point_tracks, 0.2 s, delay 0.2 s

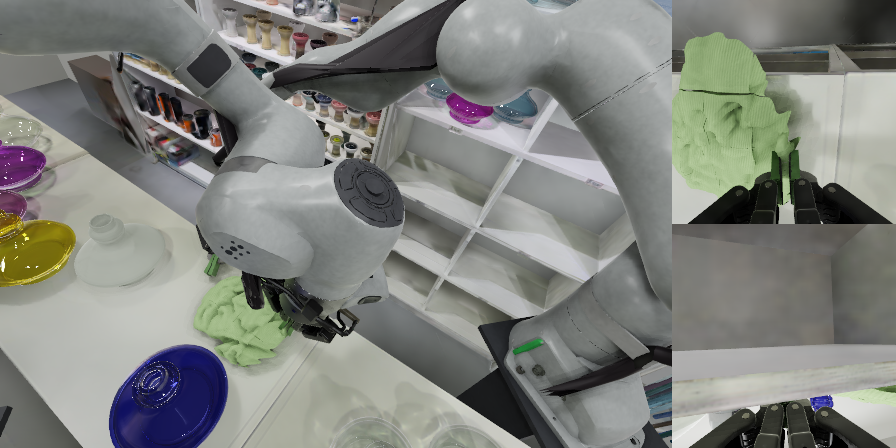R -242 89 605, -27 90 -33, 96 25 -10, 0. L -76 166 512, -30 56 77, 78 61 -13, 9. Camera 538, 10 -68 -72
0: (235.7, 214.6, 0.644)
1: (207.8, 267.9, 0.606)
2: (217.3, 270.6, 0.604)
10: (307.1, 296.6, 0.420)
11: (297.0, 329.7, 0.510)
12: (283.7, 318.3, 0.514)

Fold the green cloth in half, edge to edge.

0: (237.1, 216.1, 0.647)
1: (209.8, 269.4, 0.609)
2: (219.2, 272.0, 0.607)
10: (255.5, 247.6, 0.410)
11: (275.1, 302.5, 0.486)
12: (265.7, 296.7, 0.495)
